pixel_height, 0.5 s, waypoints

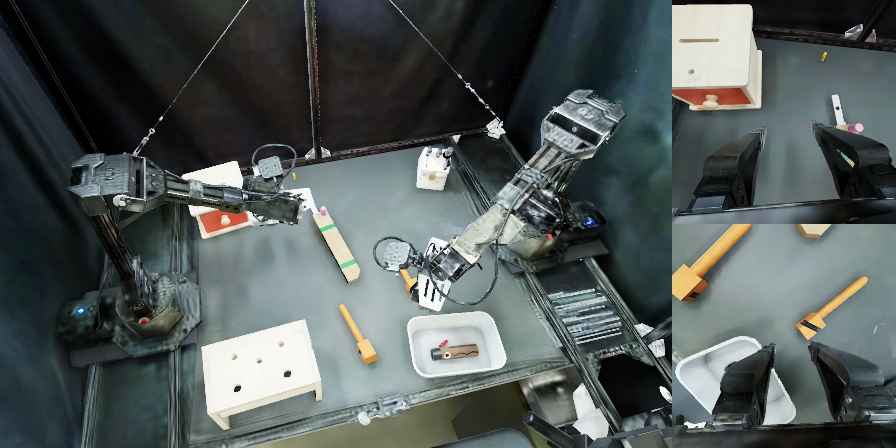R 175 804 440, -21 96 19, 29 -12 95, 37. L -156 789 661, -26 70 67, 92 -2 39, 52. Camera 905, -1 79 61, 100 1 0

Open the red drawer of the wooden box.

R386261105511528521514 L238215101490502499489
